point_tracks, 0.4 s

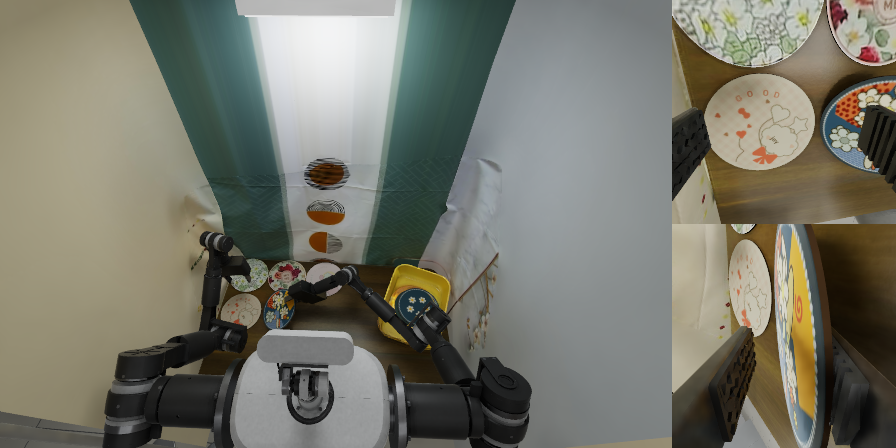R -193 321 1268, -76 42 49, 64 42 64, 31. L -406 232 1267, 15 63 76, 99 -7 -14, 80. Camera 1276, -1 -63 -77
0: (310.8, 291.4, 1.209)
1: (285.6, 298.8, 1.251)
2: (294.6, 301.9, 1.284)
10: (227.3, 264.0, 1.176)
11: (250.7, 278.8, 1.260)
12: (228.4, 279.8, 1.274)

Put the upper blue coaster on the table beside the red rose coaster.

0: (312.9, 293.9, 1.228)
1: (285.0, 300.0, 1.259)
2: (299.7, 304.9, 1.314)
10: (227.3, 264.1, 1.176)
11: (250.8, 278.8, 1.260)
12: (228.4, 279.8, 1.274)
